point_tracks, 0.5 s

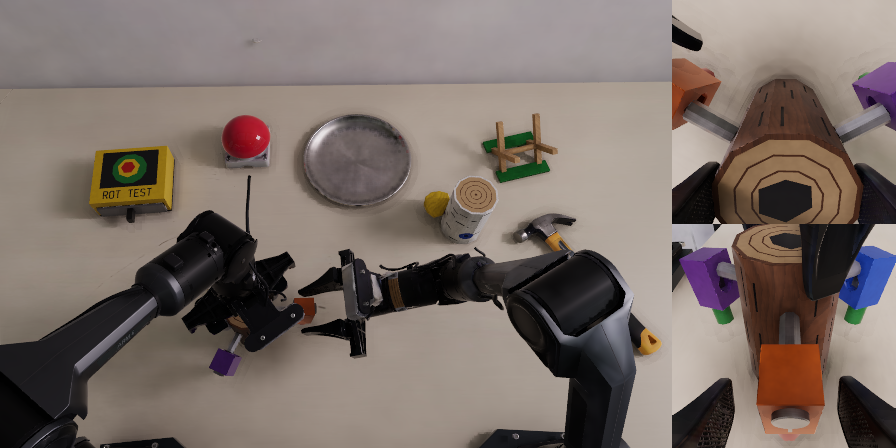R -41 134 823, -92 25 30, -10 -90 43, 55. L -129 123 783, 0 44 90, -82 51 -26, 70. Camera 876, 0 -43 -90
0: (383.2, 294.7, 0.787)
1: (311.3, 334.9, 0.807)
2: (307.4, 287.8, 0.839)
10: (234.4, 279.2, 0.675)
11: (221.2, 324.9, 0.772)
12: (274.0, 291.0, 0.795)

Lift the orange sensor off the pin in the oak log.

0: (378.3, 295.5, 0.790)
1: (306.5, 334.7, 0.810)
2: (303.2, 288.5, 0.842)
10: (234.9, 279.6, 0.678)
11: (228.5, 321.1, 0.778)
12: (269.1, 294.3, 0.795)
